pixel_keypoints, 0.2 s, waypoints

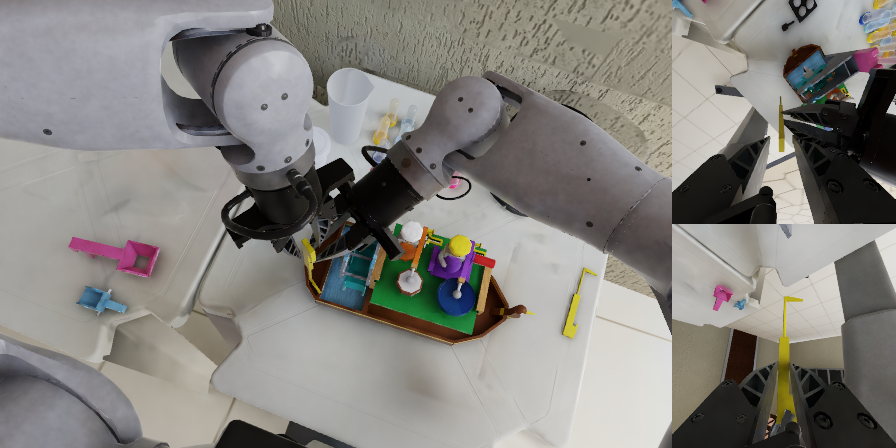R -27 37 594, -72 63 27, 55 77 -33, 11. L -30 31 545, 14 58 80, 83 -50 23, 26. Camera 897, 0 -39 -92

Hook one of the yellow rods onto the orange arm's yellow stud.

R549452500475534497483553503 L451442504481534498467547509
